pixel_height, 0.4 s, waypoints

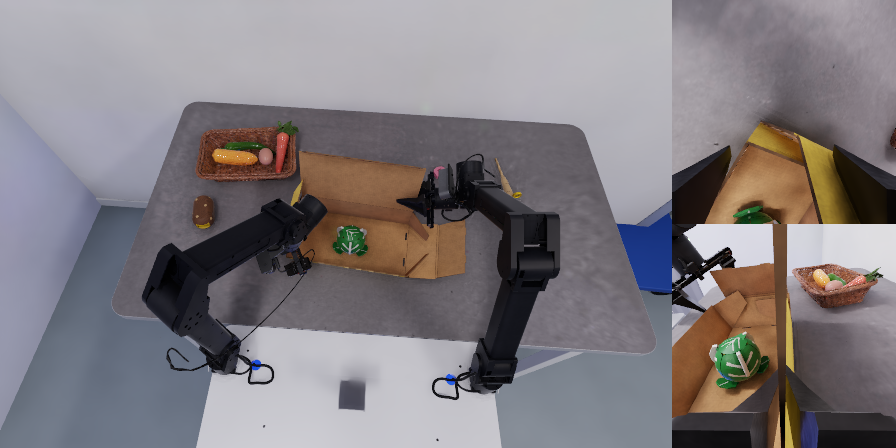R 185 835 561, -95 27 12, 16 11 98, 3. L -108 873 445, -16 94 30, -38 -34 86, 85. Camera 957, 1 86 50, 100 -2 0

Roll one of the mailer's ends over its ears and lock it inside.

R401201122500500500497 L287239093507499501501
